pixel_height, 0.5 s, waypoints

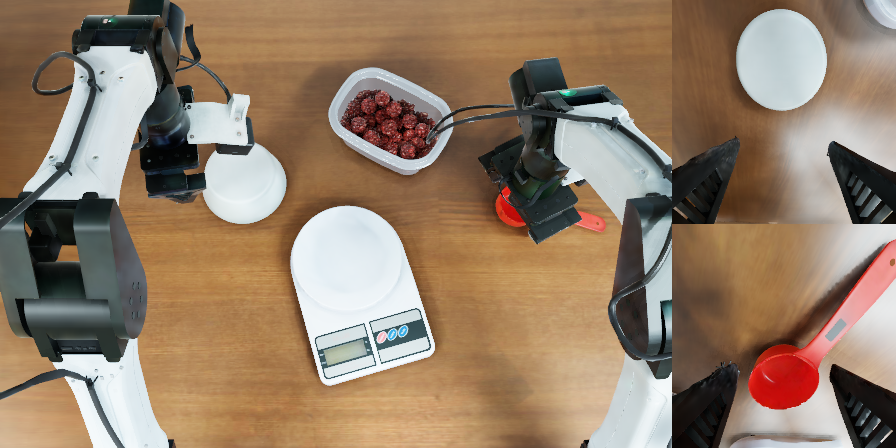R 235 875 344, 0 100 -2, 47 -1 -88, 83. L -208 800 372, -1 100 -4, 19 -4 -98, 94. Camera 897, -1 94 34, 100 1 0

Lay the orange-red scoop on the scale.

R519204024501500500501 L180158112504501500501
